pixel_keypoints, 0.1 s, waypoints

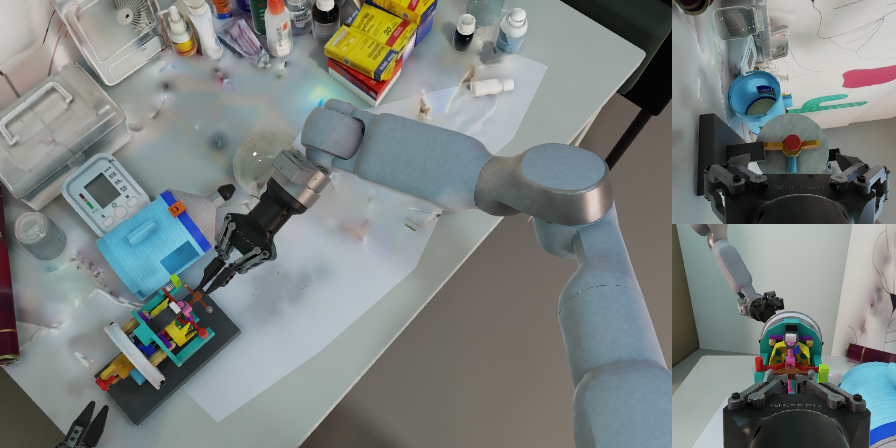R -191 96 1186, -66 75 7, -71 -66 24, 9. L -330 250 1147, 37 -89 28, 9 -26 -96, 101. Camera 1280, 0 -35 -94

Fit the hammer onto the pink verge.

R420511500370610500361596498 L226877501257763498273769502
